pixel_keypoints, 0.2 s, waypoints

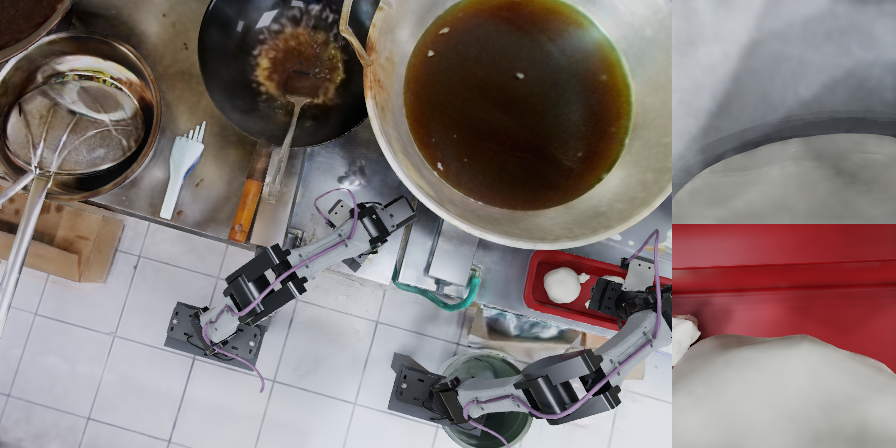R 589 153 1287, 7 -8 99, 96 28 -4, 74. L 62 38 1364, 0 12 99, 65 -75 9, 89. Camera 1384, 0 -12 -99

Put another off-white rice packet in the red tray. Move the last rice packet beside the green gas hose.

R790625525747598522785616523 L530517500544496500511554500
